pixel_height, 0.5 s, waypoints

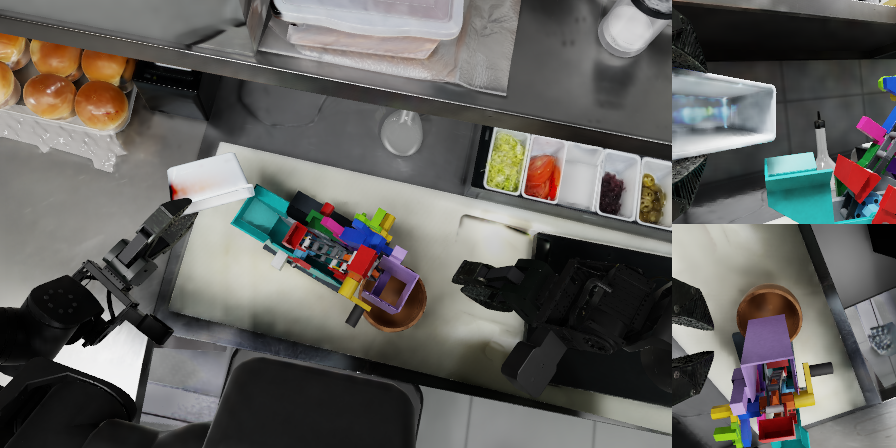R 193 828 111, -47 85 22, -67 -51 55, 21. L -235 871 253, 67 3 75, -10 99 5, 73. Camera 1110, 0 97 24, 100 0 0

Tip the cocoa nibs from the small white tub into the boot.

R463283282500500500501 L175189230474484472486
